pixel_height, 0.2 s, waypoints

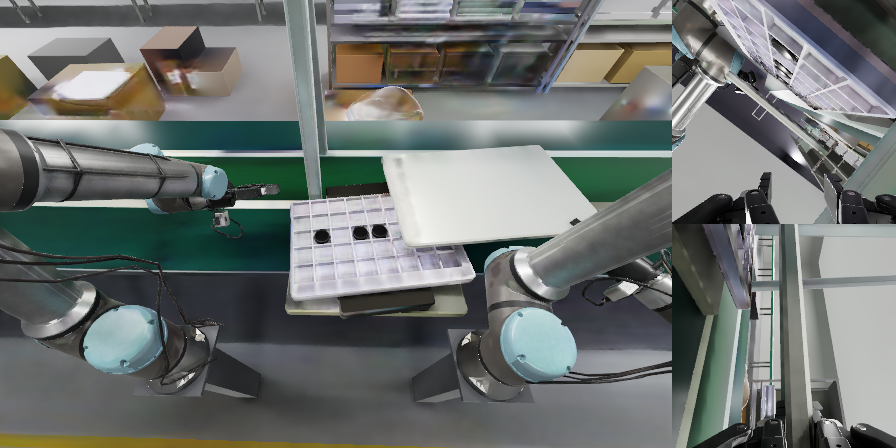R 591 551 396, -49 -3 87, 2 -100 -2, 21. L -177 531 518, 99 0 13, -10 63 77, 47. Camera 744, -1 80 60, 100 1 0

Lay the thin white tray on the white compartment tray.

R563226192500496500480 L275189213485500497501
